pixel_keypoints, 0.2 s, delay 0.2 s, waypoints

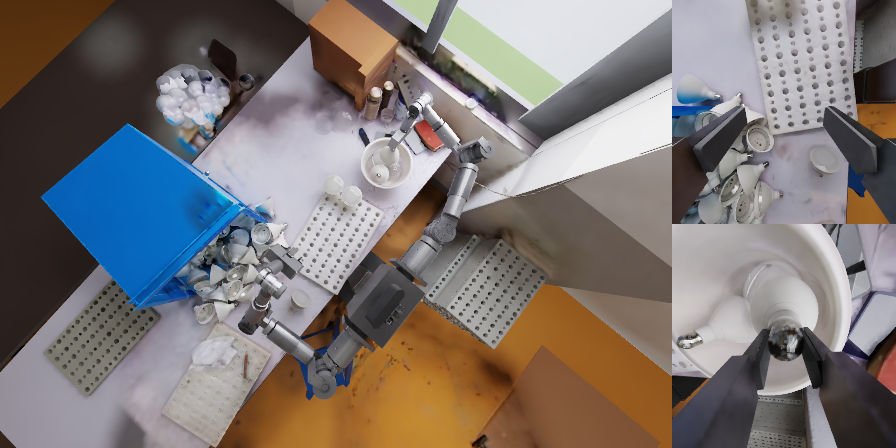R 323 -428 1383, -7 23 97, 64 -73 21, 22. L -189 135 1150, 22 -15 96, 76 65 -7, 62. Camera 1511, 0 -11 -99

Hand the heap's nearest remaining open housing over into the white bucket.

R565365503557386504560382501 L448555499465551500453536499
